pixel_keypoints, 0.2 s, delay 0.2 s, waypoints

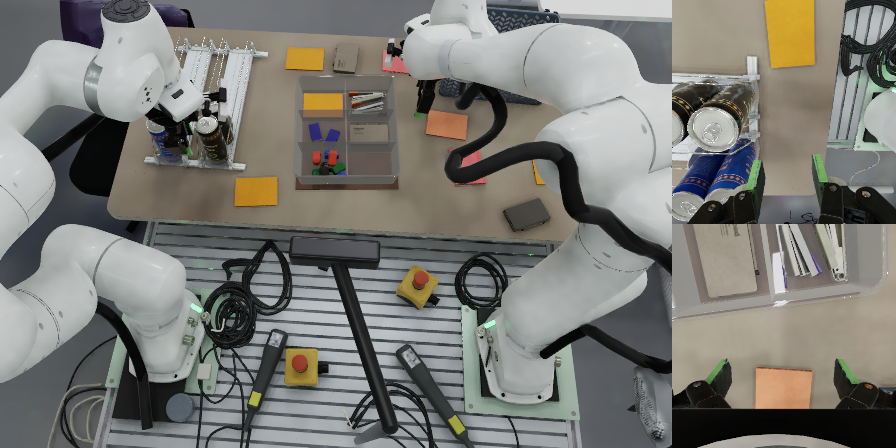R 204 -300 1238, -12 42 90, 12 -89 44, 88. L -311 -170 1054, -1 41 91, 5 91 -41, 46. Camera 1082, 1 -41 -91

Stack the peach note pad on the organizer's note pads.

R611299542600371541603320538 L335325500351396502353361499
